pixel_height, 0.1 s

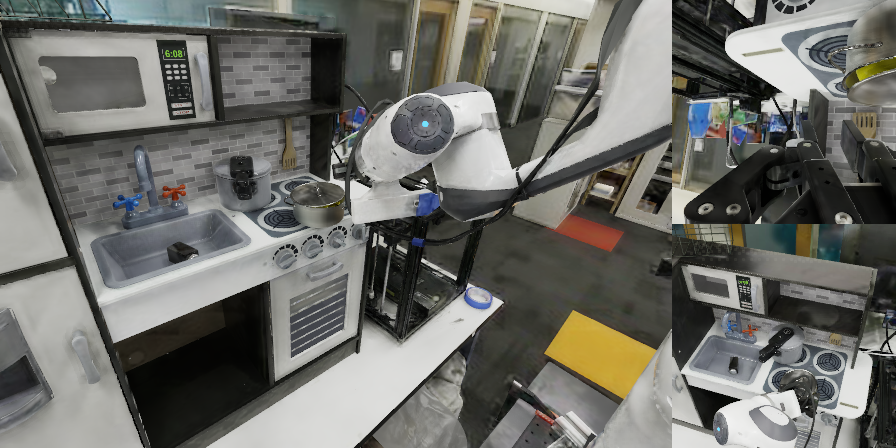R 60 269 702, -14 51 85, -97 8 -21, 25. Camera 904, 2 48 87, 100 -5 0

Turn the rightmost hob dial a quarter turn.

R376191604506493500499
